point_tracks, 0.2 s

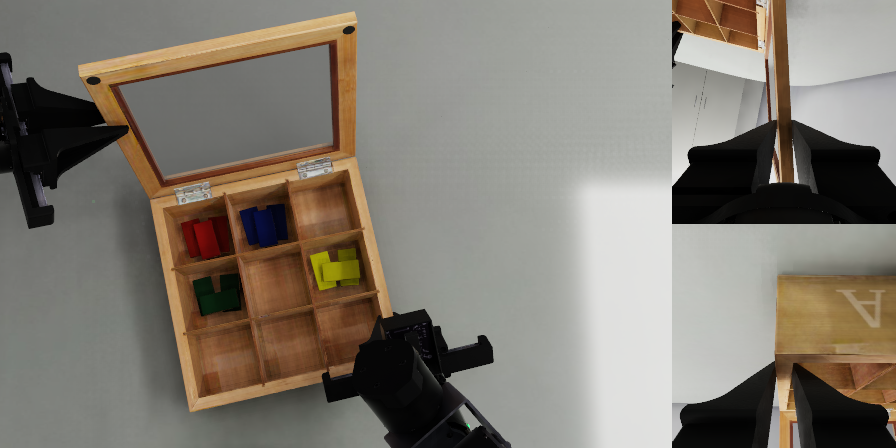R 56 105 796, -16 -43 89, -97 22 -7, 12. L -201 -90 674, 87 -20 44, -37 -87 33, 14. Camera 869, 4 -17 -98
0: (418.5, 394.0, 0.690)
1: (403.5, 319.6, 0.798)
2: (374.2, 326.5, 0.795)
10: (-32.9, 144.5, 0.621)
11: (107.6, 108.5, 0.680)
12: (117.7, 139.4, 0.668)

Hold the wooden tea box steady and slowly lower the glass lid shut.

0: (418.5, 394.0, 0.690)
1: (398.0, 320.9, 0.797)
2: (379.8, 325.2, 0.796)
10: (-31.3, 164.2, 0.614)
11: (110.9, 125.4, 0.670)
12: (119.7, 153.9, 0.663)
